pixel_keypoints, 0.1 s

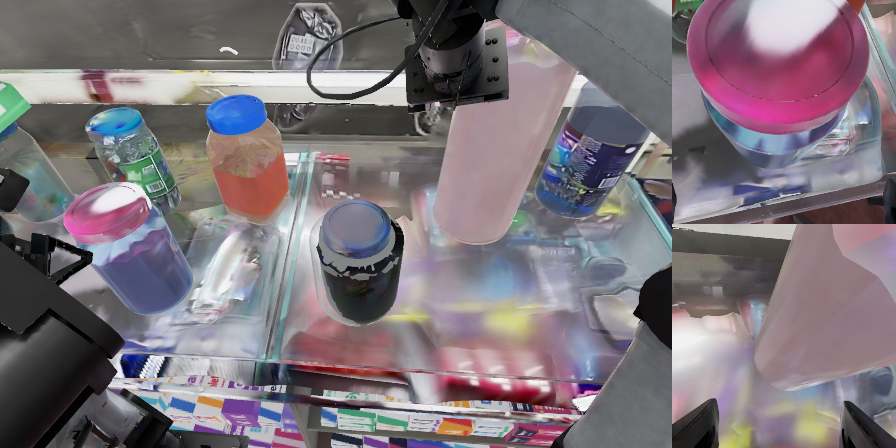R 155 -166 470, 34 0 94, 94 -4 -34, 61. L -363 36 465, 25 -2 97, 96 11 -25, 98. Camera 568, -4 -69 -72

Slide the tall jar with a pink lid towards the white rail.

R580256562573305542631293535 L119596551255569528190541534
